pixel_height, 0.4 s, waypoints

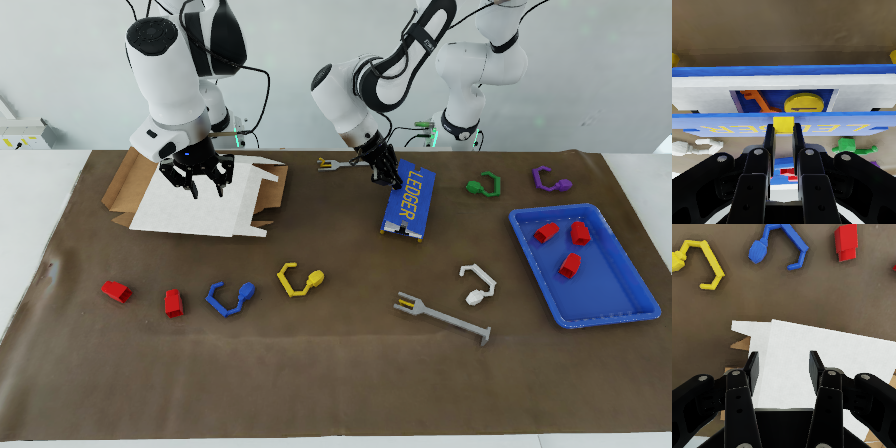R -253 644 534, -1 100 -1, -99 -1 -11, 49. L 179 788 694, 59 78 -20, 30 2 95, 16. Camera 876, 2 82 58, 100 -2 0

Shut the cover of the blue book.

R208192232500500500499 L390192064495496476484
